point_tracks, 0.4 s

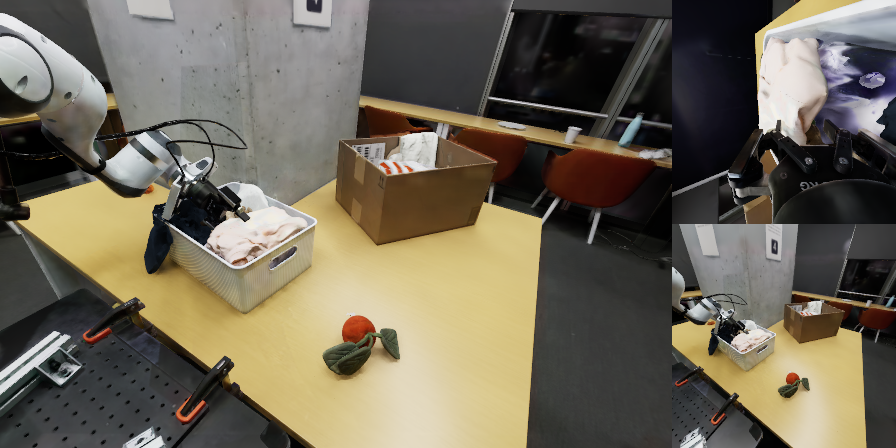R -262 11 853, 74 67 3, -55 59 60, 76. Camera 624, 7 -85 -53
0: (208.6, 199.0, 0.850)
1: (247.8, 217.6, 0.825)
2: (235.3, 237.7, 0.882)

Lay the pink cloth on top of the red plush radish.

0: (208.4, 199.2, 0.844)
1: (244.3, 224.2, 0.836)
2: (238.9, 232.6, 0.862)
